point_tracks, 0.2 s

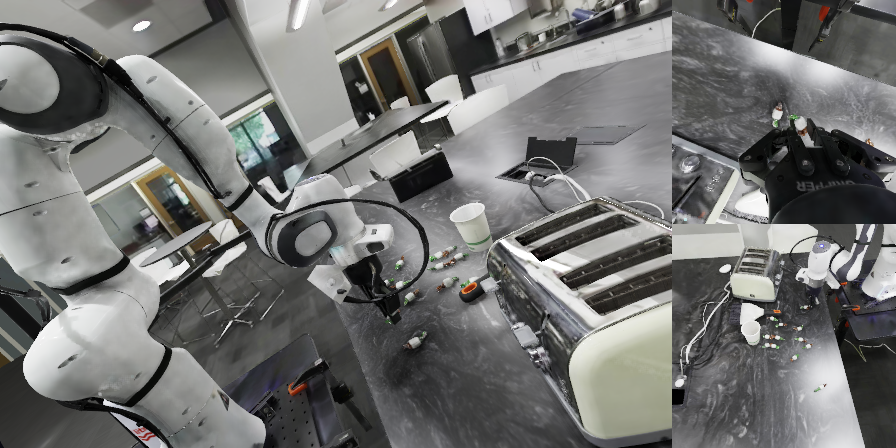R 120 199 713, 47 83 31, -41 -10 91, 27. Camera 512, -47 -82 -31
0: (366.4, 272.1, 0.676)
1: (396.9, 318.8, 0.692)
2: (384.9, 311.2, 0.734)

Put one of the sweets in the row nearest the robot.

0: (356.6, 284.8, 0.635)
1: (385.4, 331.3, 0.664)
2: (380.6, 327.0, 0.682)
